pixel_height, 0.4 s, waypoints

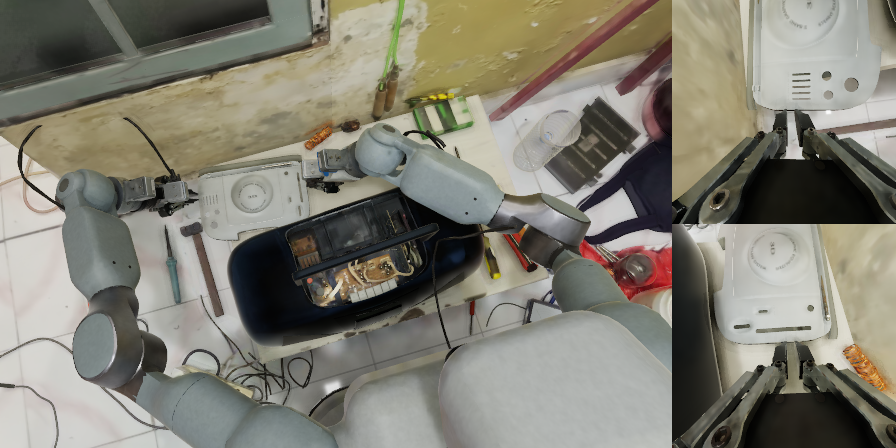R -67 1158 399, -52 85 7, -12 -15 98, 11. L -339 1159 363, 46 85 25, 17 19 -97, 11. Camera 1192, 0 97 25, 100 0 0

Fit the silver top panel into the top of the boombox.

R302185044500497503499 L203194035502503498500
